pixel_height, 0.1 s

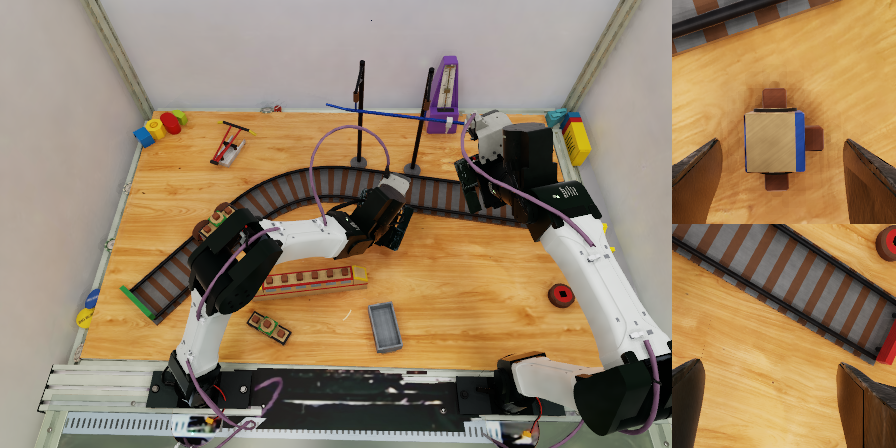R 267 706 505, -9 63 77, 93 -23 30, 71. L 90 914 538, 36 65 67, 88 0 -48, 66. Camera 953, -2 86 51, 100 2 0

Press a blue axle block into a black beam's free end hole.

R486184247500500500501 L384228032501498499501
